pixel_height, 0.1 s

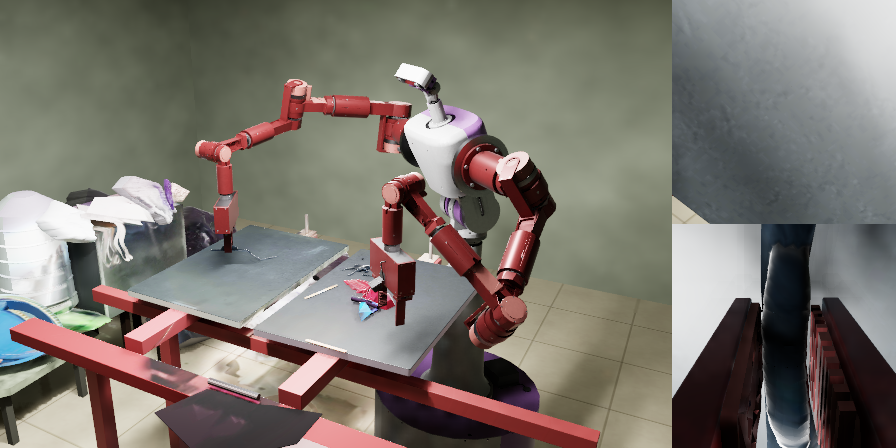R -331 760 1870, 0 100 1, 3 -1 100, 11. L 132 732 1401, 2 100 1, -34 -1 94, 92. Camera 810, 0 34 94, 100 0 0

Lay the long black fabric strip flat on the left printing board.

R229244061500500500489 L392311077500500500500
